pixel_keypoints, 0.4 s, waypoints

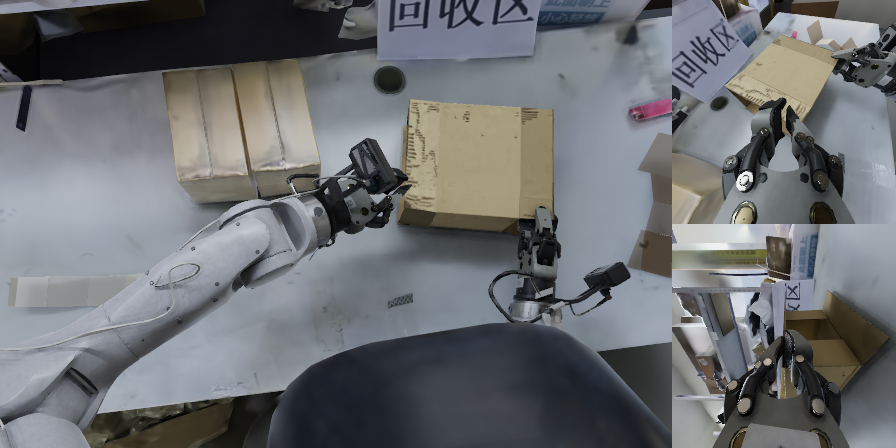R 325 -20 875, 15 -96 22, 0 23 97, 2. L 100 -57 836, 83 -34 44, 46 87 -20, 0. Camera 969, 0 -23 -97

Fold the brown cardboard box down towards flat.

R691591500706480503702484498 L514466503581439505573419506
